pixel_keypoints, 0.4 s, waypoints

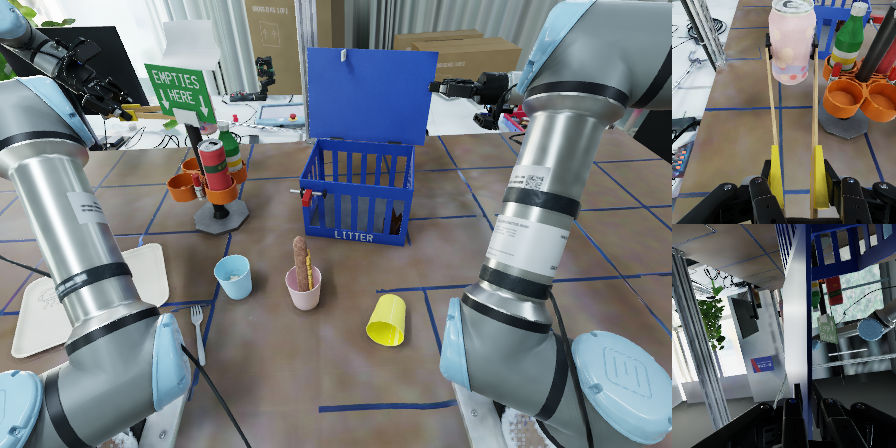R 237 -339 824, -100 -6 6, -9 52 -85, 13. L -566 -308 927, 69 51 51, 3 69 -72, 45. Camera 651, -2 -73 -68

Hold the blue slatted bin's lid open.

R645298500594294496596296504 L240297474286349491291342461
